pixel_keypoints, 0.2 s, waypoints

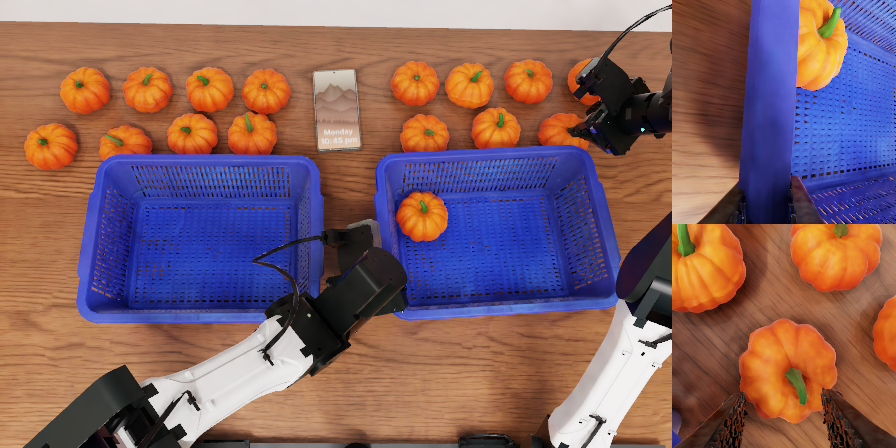R 398 -162 912, -32 -8 94, 67 -72 17, 36. L 77 71 831, 45 -24 86, 83 -24 -50, 17. Camera 896, 1 -35 -94

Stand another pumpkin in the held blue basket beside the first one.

R810338508737370506759331507 L518618502558572508545577498
